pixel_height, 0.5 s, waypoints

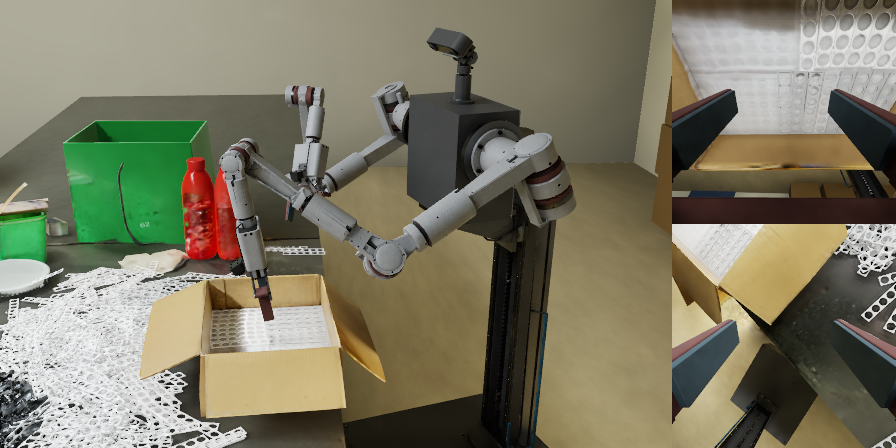R -84 635 1759, -13 88 -46, -76 21 61, 76. L -137 696 1397, 18 98 3, -12 -1 99, 76. Camera 839, 0 34 94, 100 0 0

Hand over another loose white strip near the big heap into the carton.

R302220204500500500502 L266300166500500500502
